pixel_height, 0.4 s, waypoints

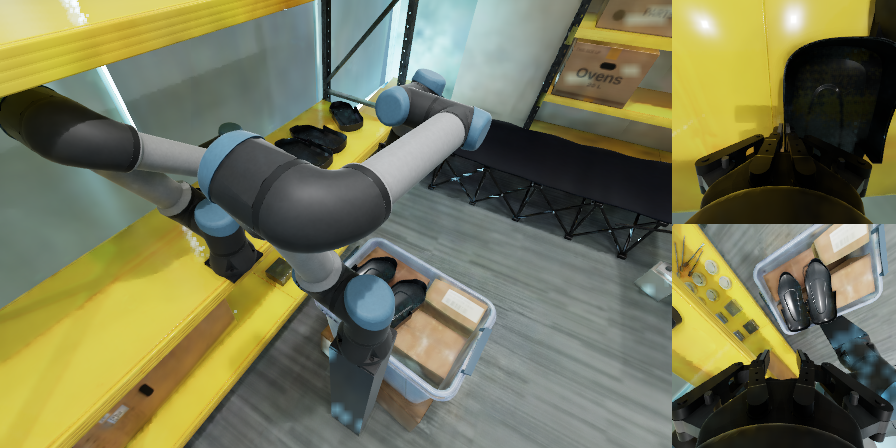R 136 566 715, -27 96 -4, 38 7 -92, 40. L -376 794 900, -16 99 4, -58 -7 -81, 3. Camera 848, 0 72 69, 100 0 0

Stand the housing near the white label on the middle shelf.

R383180282500500500499 L238198048500500500497
